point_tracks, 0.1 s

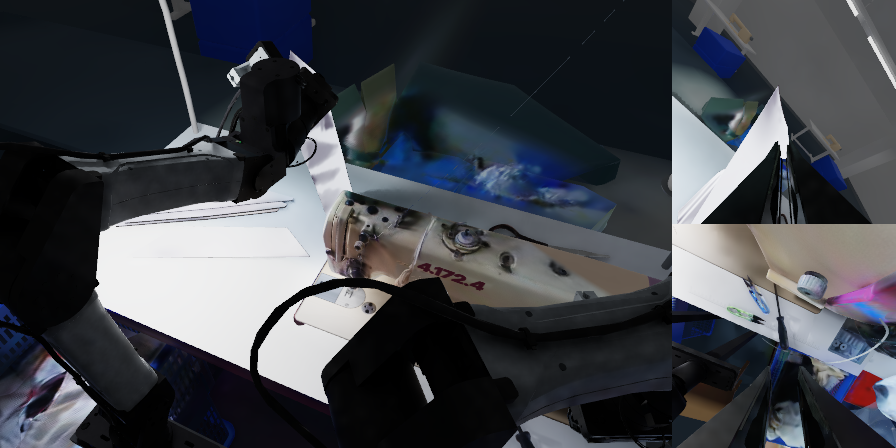R 275 210 519, -1 55 84, 100 -1 2, 30. L -31 -219 743, 25 -66 71, 62 -46 -63, 8. Camera 701, 0 -71 -71
0: (652.2, 388.7, 0.419)
1: (567.1, 418.1, 0.519)
2: (612.5, 417.3, 0.520)
10: (291.5, 121.3, 0.657)
11: (321.3, 76.3, 0.734)
12: (310.3, 88.2, 0.752)

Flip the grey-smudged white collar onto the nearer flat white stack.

0: (652.3, 388.6, 0.419)
1: (567.1, 418.1, 0.519)
2: (612.9, 417.1, 0.520)
10: (297.4, 107.0, 0.650)
11: (319.8, 63.5, 0.730)
12: (312.4, 72.8, 0.742)
